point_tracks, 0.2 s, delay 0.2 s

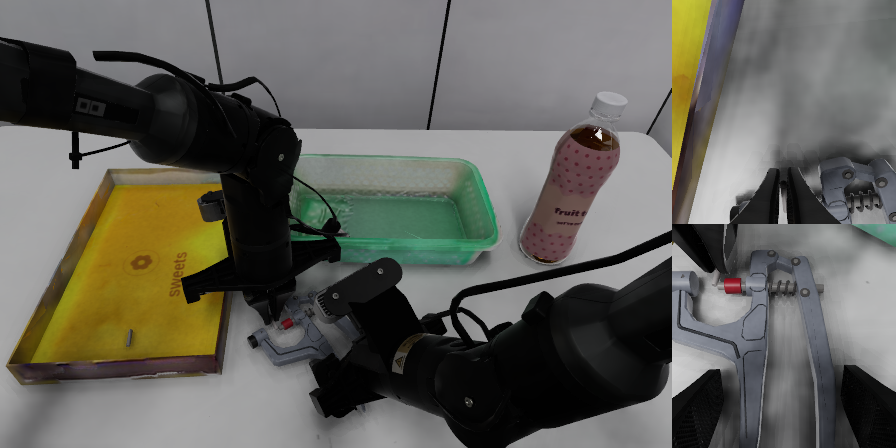R 13 135 483, -42 14 90, 81 -40 44, 67. L -76 97 518, -2 74 67, 92 -24 30, 3. Camera 445, 1 -73 -68
0: (412.0, 366.9, 0.375)
1: (313.9, 373.6, 0.464)
2: (379.4, 330.8, 0.502)
10: (260.0, 231.9, 0.437)
11: (278.9, 306.1, 0.521)
12: (259.5, 312.0, 0.514)

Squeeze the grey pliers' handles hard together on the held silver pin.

0: (412.0, 366.9, 0.375)
1: (335.2, 359.6, 0.476)
2: (360.2, 343.3, 0.490)
10: (256.9, 184.3, 0.405)
11: (282.4, 265.1, 0.494)
12: (264.6, 270.7, 0.489)
